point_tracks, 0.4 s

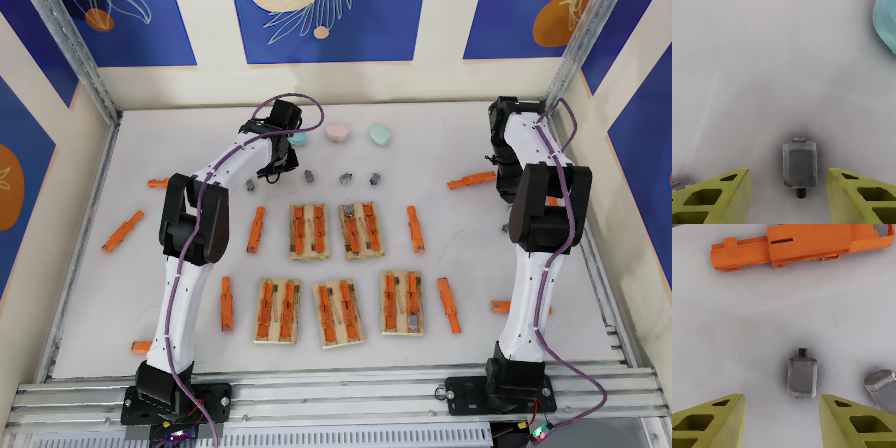R 416 -74 1083, 42 51 75, -22 86 -46, 36. L -152 -143 1159, -14 6 99, 95 -28 15, 35. Camera 954, -2 -51 -86
0: (510.8, 159.4, 0.993)
1: (519.0, 181.3, 1.096)
2: (518.0, 201.9, 1.070)
10: (273.9, 155.7, 1.040)
11: (284.4, 162.5, 1.163)
12: (262.5, 168.5, 1.155)

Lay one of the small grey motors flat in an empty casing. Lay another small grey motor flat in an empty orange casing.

0: (506.9, 166.1, 1.008)
1: (516.1, 189.6, 1.109)
2: (514.5, 209.4, 1.081)
10: (275.6, 155.3, 1.039)
11: (286.9, 161.3, 1.162)
12: (264.6, 166.8, 1.155)
